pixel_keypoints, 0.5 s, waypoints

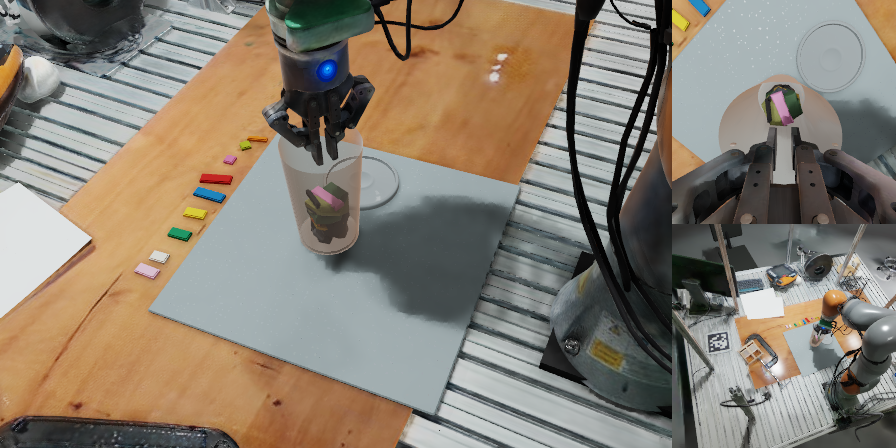R -14 -89 865, 7 67 74, 91 -35 23, 16. Camera 739, -6 -67 -74

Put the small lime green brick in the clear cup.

R442184505438318508470309504
